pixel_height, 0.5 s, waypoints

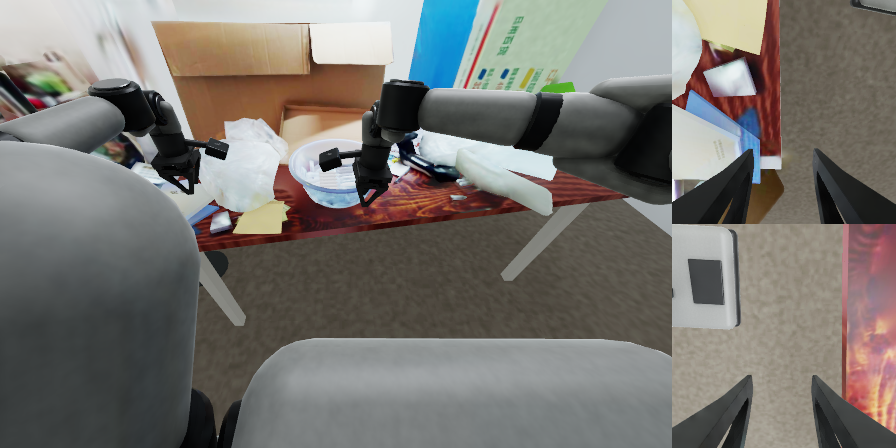R 65 350 427, -11 99 -1, -5 0 100, 41. L -353 347 469, -4 100 -1, 17 -1 -99, 40. Base. Camera 572, 0 72 70, 100 0 0

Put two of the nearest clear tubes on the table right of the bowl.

R364197222500500500499 L191185225500500500499 B525502501
